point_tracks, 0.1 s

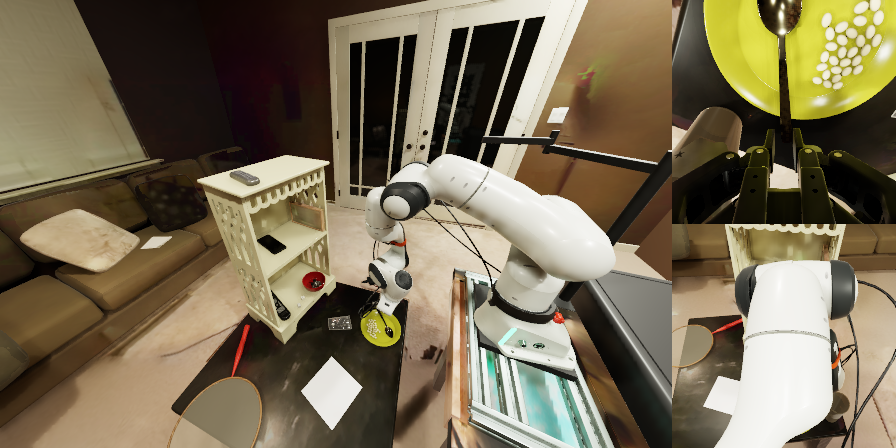R 223 404 1033, -6 59 81, -97 15 -18, 20. Camera 967, -4 -86 -51
0: (387.3, 298.2, 0.937)
1: (384.8, 304.6, 1.037)
2: (377.3, 306.5, 1.030)

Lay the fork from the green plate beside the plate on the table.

0: (388.1, 301.9, 0.938)
1: (385.1, 307.7, 1.039)
2: (377.6, 309.7, 1.031)
